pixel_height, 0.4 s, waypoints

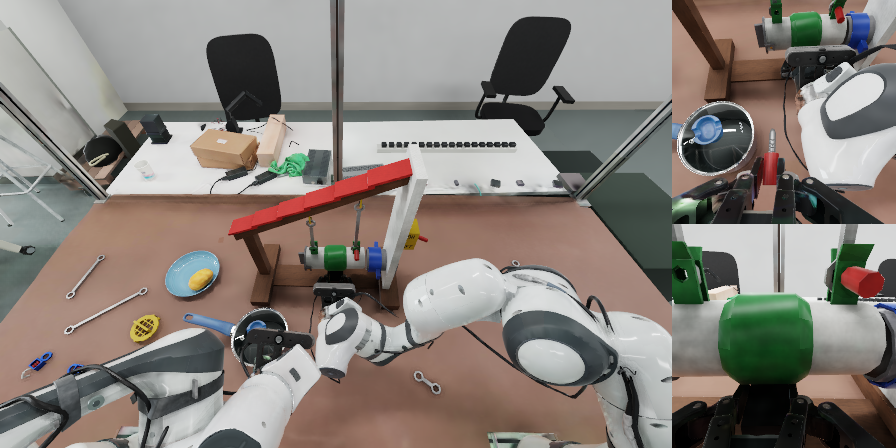R -4 833 448, 3 30 95, 100 0 -3, 41. L -103 671 141, 4 87 49, 100 1 -9, 16. Camera 930, 0 78 63, 100 0 0

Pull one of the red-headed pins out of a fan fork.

R336273097500500500460 L291404121497497499484
